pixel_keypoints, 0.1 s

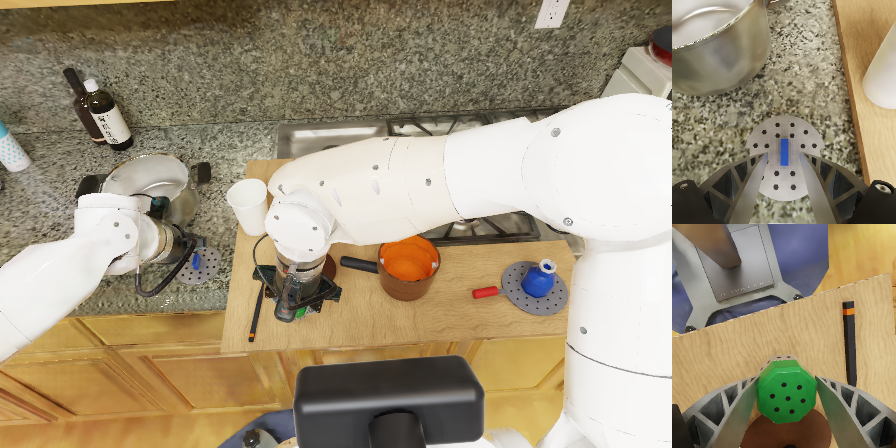R -71 143 726, -13 60 79, -96 -26 4, 44. L -307 51 825, 0 12 99, 100 -5 1, 26. Camera 722, -3 -65 -76

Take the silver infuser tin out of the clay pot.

R464577512475633511445621510
